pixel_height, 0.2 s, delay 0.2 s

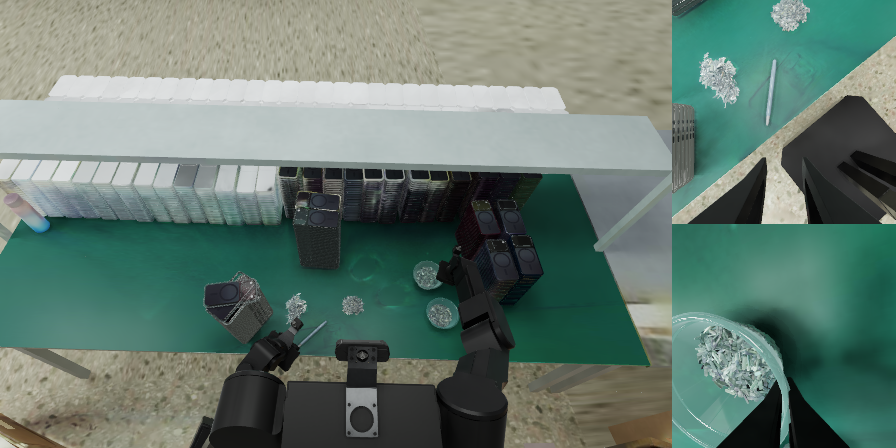R 408 1303 652, -18 96 22, 94 24 -26, 4. L -118 1164 355, 32 86 39, 77 1 -64, 27. Camera 1356, 1 82 57, 100 -1 0

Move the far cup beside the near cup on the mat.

R442280042500501500496 L292347192500500500501
